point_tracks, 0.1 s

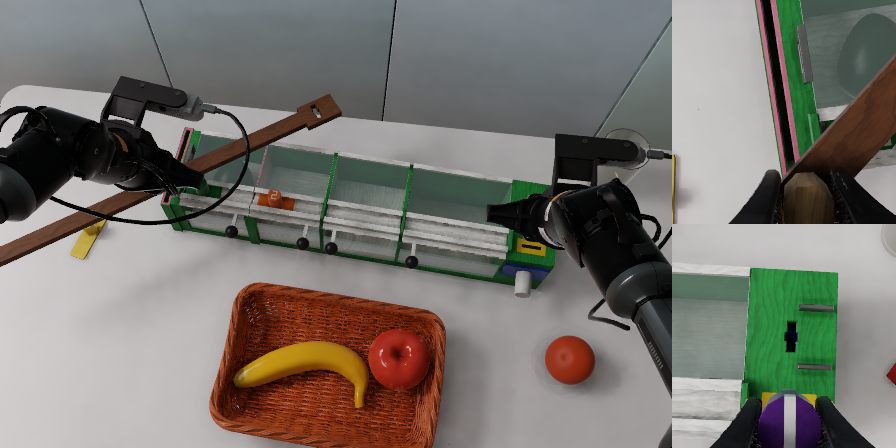R 259 -7 838, 8 -3 100, 99 11 -8, 22. L -231 -64 882, 11 11 99, 96 25 -13, 18. Camera 939, 0 -41 -91
0: (571.7, 220.3, 0.719)
1: (528.8, 216.4, 0.840)
2: (563.1, 220.0, 0.837)
10: (118.4, 155.6, 0.763)
11: (171.6, 178.0, 0.879)
12: (144.6, 171.1, 0.884)

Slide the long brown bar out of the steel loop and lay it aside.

0: (571.4, 216.9, 0.722)
1: (533.4, 214.1, 0.842)
2: (558.2, 216.7, 0.840)
10: (86.4, 154.8, 0.760)
11: (136.5, 172.3, 0.879)
12: (118.7, 169.1, 0.881)
